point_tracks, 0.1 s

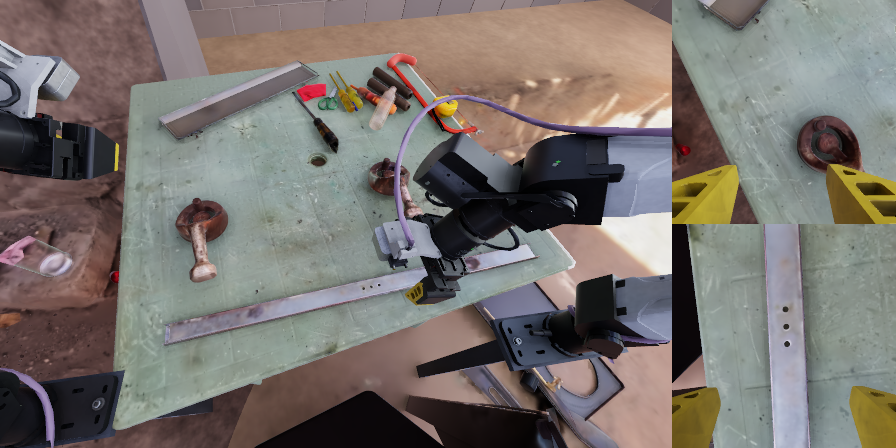R 111 74 452, -48 55 68, -21 -83 52, 74. L -331 -93 376, 10 -8 99, 99 13 -9, 50. Camera 481, 6 -53 -85
0: (462.7, 229.9, 0.370)
1: (414.7, 297.7, 0.427)
2: (395.0, 244.9, 0.476)
10: (-35.5, 133.3, 0.257)
11: (114.9, 157.8, 0.373)
12: (68.0, 152.4, 0.380)

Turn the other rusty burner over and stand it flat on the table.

0: (461.0, 225.4, 0.362)
1: (410.9, 295.7, 0.417)
2: (389.7, 241.7, 0.465)
10: (-68.2, 141.8, 0.249)
11: (95.6, 169.0, 0.365)
12: (48.5, 160.6, 0.371)
